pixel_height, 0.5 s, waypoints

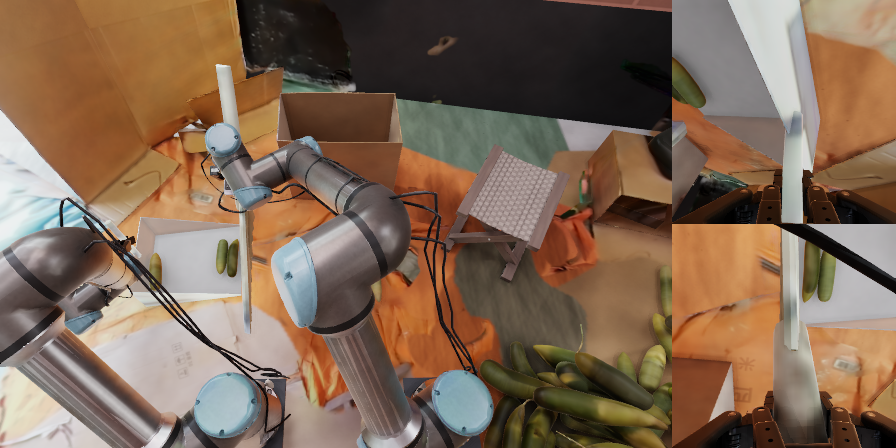R -298 941 716, -13 93 35, -99 -11 -7, 42. L -653 1072 588, 27 61 74, -96 23 16, 19. Camera 1239, -2 86 51, 100 2 0

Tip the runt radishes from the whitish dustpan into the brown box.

R247176327500500500460 L116243161503500473481
